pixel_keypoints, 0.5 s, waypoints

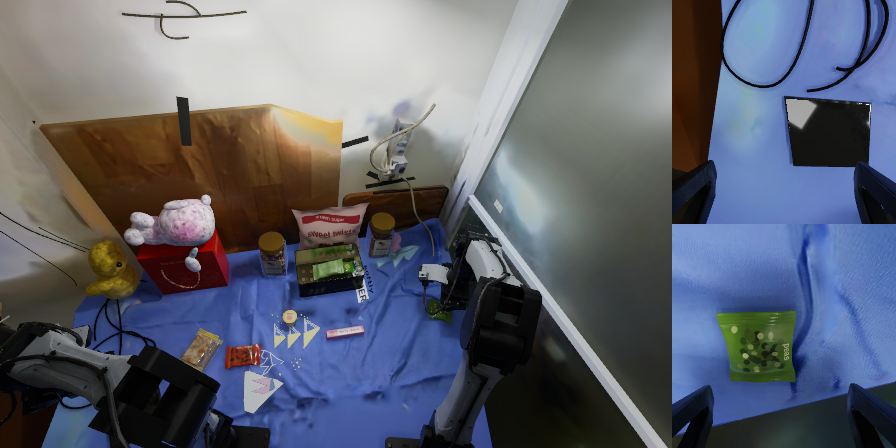R 323 208 894, -3 65 76, 26 -73 63, 84. L -515 330 623, -28 60 75, 87 -17 46, 89. Camera 864, 3 -67 -74

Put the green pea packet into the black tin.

R621581509607640500608591510 L226721500283725502212760498
